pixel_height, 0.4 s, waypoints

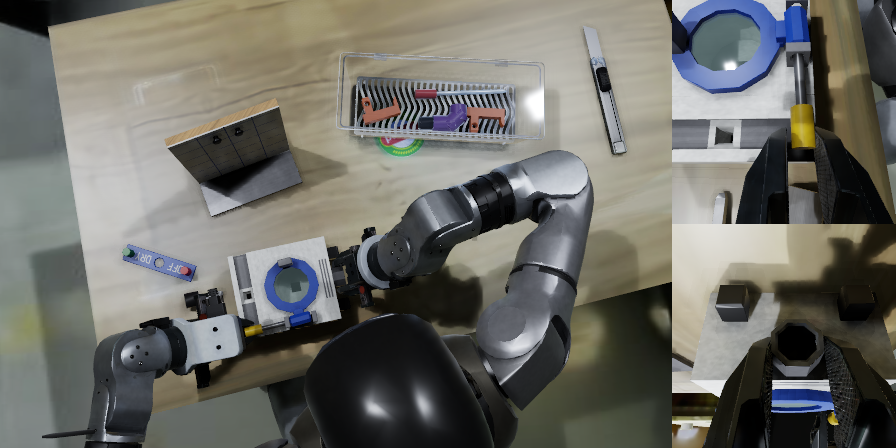R 5 882 79, -49 86 -11, 21 0 -98, 26. L -112 859 5, 68 71 18, 21 4 -98, 12. Camera 931, 0 99 17, 100 0 0

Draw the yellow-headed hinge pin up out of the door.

R340276048500500499474 L240333073497500500488
